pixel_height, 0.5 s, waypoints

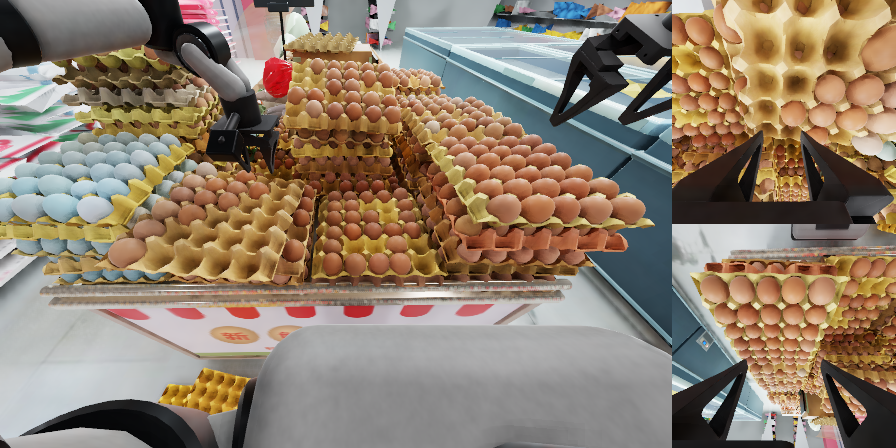R 342 107 296, 2 95 30, -100 1 1, 89. L -160 233 385, -1 100 1, -100 -1 5, 46. Base. Camera 487, -1 73 69, 100 1 0

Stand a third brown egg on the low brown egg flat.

R596115380500500500499 L255175231500499500499 B500500500
